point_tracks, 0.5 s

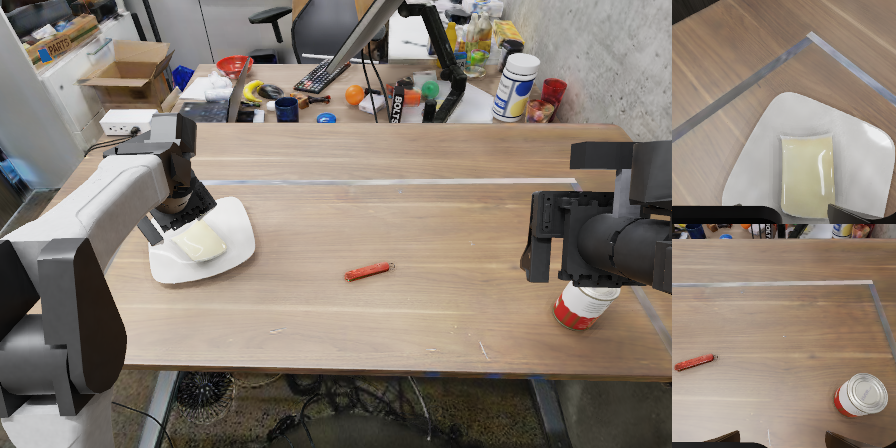R 278 52 504, 2 -10 99, 100 1 -2, 74. L -285 9 727, -44 18 88, 70 -54 47, 74. Camera 641, -2 -69 -73
0: (621.9, 291.0, 0.384)
1: (518.5, 264.7, 0.505)
2: (593.6, 265.8, 0.503)
10: (187.7, 215.3, 0.622)
11: (202.0, 214.9, 0.749)
12: (156.7, 243.2, 0.706)

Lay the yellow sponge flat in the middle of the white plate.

0: (621.8, 291.1, 0.384)
1: (518.5, 264.8, 0.505)
2: (593.6, 266.0, 0.503)
10: (187.3, 211.7, 0.613)
11: (203.0, 210.1, 0.741)
12: (157.5, 239.1, 0.699)
